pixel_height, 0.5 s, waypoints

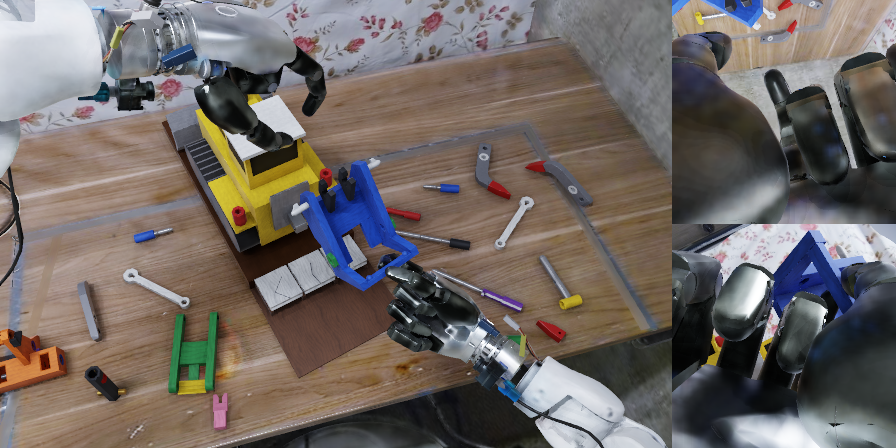R 64 607 350, -60 -73 33, 44 -65 -62, 9, tips 55 -145 237, 54 -163 237, 48 -134 149, 70 -130 139, 78 -143 115. L -43 436 423, 39 92 1, 47 -21 86, 30, tips -25 137 239, -26 176 239, -7 148 143, 14 148 139, 24 161 123. Camera 893, 0 83 56, 100 0 0

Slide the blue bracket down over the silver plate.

R387267286500500500491 L352131437509523527499i500500500
